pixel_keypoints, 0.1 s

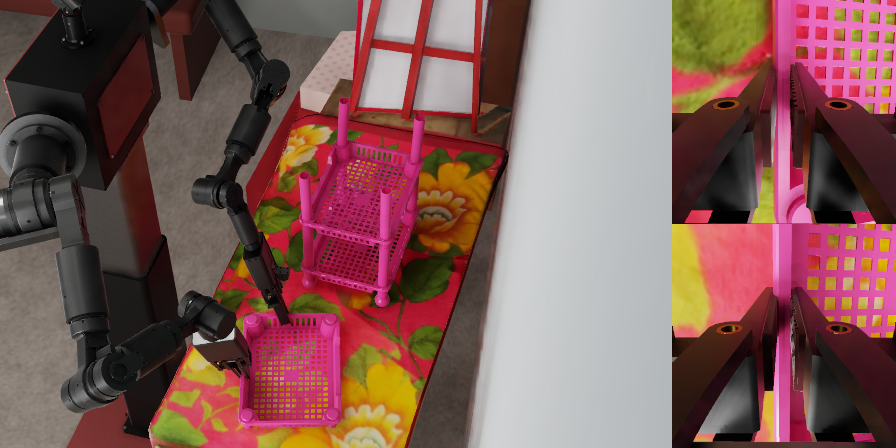R -208 334 2294, 21 49 85, 98 -16 -15, 7. L -122 218 2397, 29 78 55, 2 57 -82, 7. Camera 1961, 0 -68 -74

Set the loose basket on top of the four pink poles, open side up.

R393689499406721499414719499 L432580499448641500449633498
